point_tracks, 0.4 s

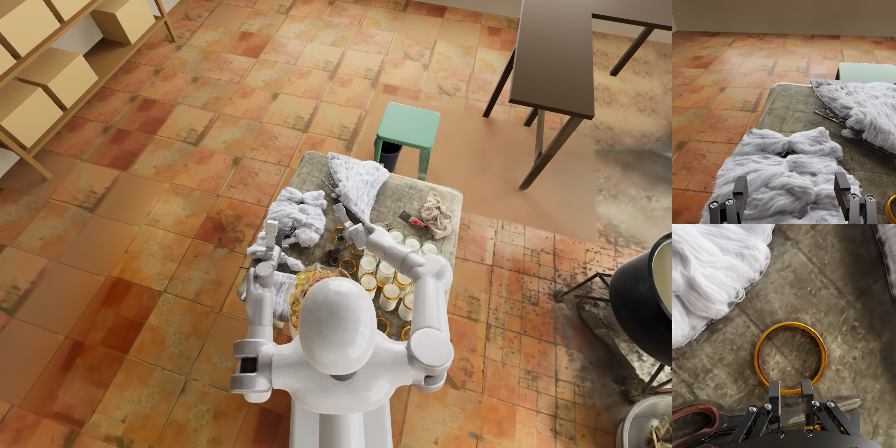R 31 49 1565, -24 0 97, 85 -48 21, 17. L -212 -2 1390, 14 -72 68, 99 11 -9, 71. Camera 1454, -1 -49 -87
0: (350.2, 235.7, 1.448)
1: (339.3, 236.8, 1.561)
2: (346.2, 232.9, 1.569)
10: (275.7, 246.4, 1.308)
11: (294.3, 224.8, 1.386)
12: (272.3, 222.4, 1.394)

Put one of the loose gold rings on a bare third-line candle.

0: (349.4, 235.5, 1.458)
1: (338.7, 236.6, 1.571)
2: (345.3, 232.8, 1.579)
